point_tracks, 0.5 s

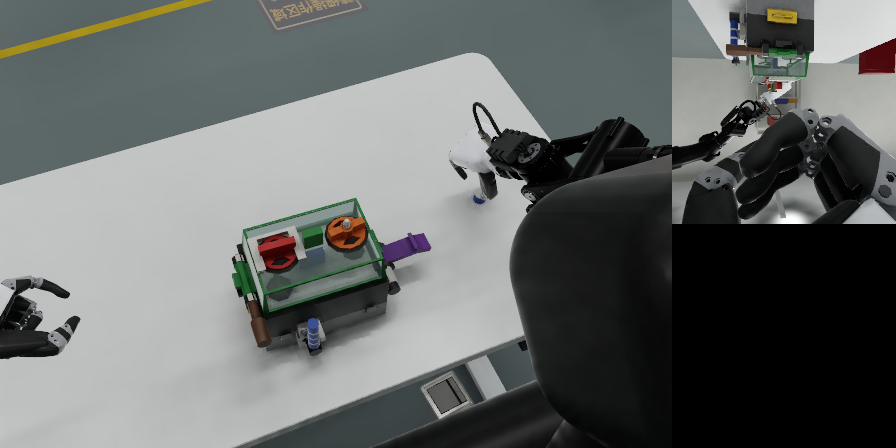R 234 -64 1140, -14 62 77, -56 -69 46, 41, tips -68 109 188, -75 173 205, -73 119 151, -92 124 140, -112 129 130. L -320 100 807, 82 -27 50, -52 -70 48, 31, tips 49 112 185, 52 180 196, 53 126 143, 74 131 135, 94 134 126. Camera 968, 0 -56 -83
0: (496.8, 134.8, 1.048)
1: (485.8, 198.5, 1.126)
2: (462.1, 174.3, 1.154)
3: (-0.068, 0.109, 0.188)
4: (-0.075, 0.173, 0.205)
5: (-0.073, 0.119, 0.151)
6: (-0.092, 0.124, 0.140)
7: (-0.112, 0.129, 0.130)
10: (-41.7, 343.5, 0.746)
11: (61.8, 291.6, 0.819)
12: (76.0, 324.3, 0.794)
13: (0.049, 0.112, 0.185)
14: (0.052, 0.180, 0.196)
15: (0.053, 0.126, 0.143)
16: (0.074, 0.131, 0.135)
17: (0.094, 0.134, 0.126)

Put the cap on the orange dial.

0: (501.0, 136.1, 1.063)
1: (493.9, 198.8, 1.142)
2: (468.1, 173.2, 1.173)
3: (-0.068, 0.110, 0.187)
4: (-0.075, 0.172, 0.205)
10: (-41.7, 343.5, 0.746)
11: (61.2, 290.3, 0.820)
12: (76.7, 325.6, 0.793)
13: (0.049, 0.113, 0.185)
